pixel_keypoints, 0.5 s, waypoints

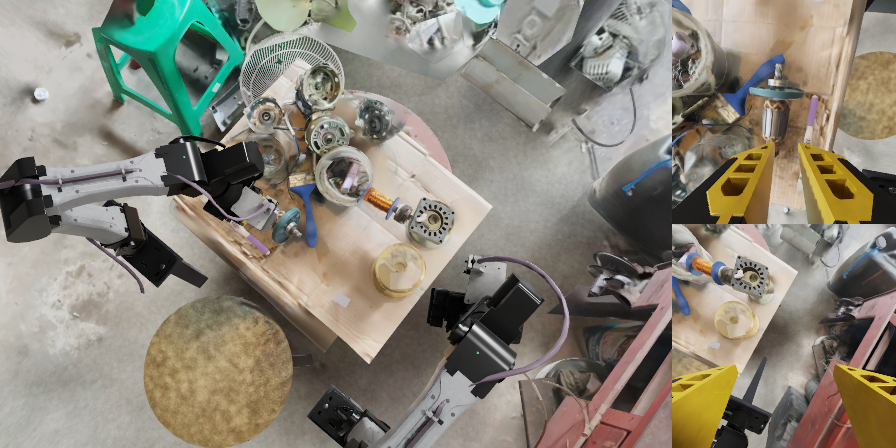R 231 134 1038, 15 -16 98, 98 14 -12, 94. L -168 -30 1225, 34 31 89, -52 85 -10, 22. Camera 1304, 0 -21 -98

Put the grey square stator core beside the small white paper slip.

R628589555583593546643550556 L380388501429445467436419469
